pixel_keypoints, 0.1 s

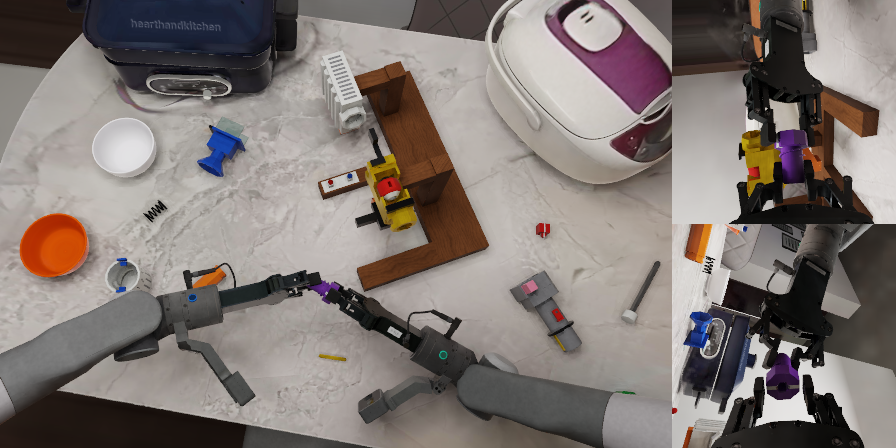R 5 106 809, -86 -51 3, -9 10 -99, 36. L -38 87 811, 95 -20 25, -17 35 92, 19. Camera 949, 0 -31 -95

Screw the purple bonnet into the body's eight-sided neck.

R570664501503598498499610504 L395614500474590489475585511
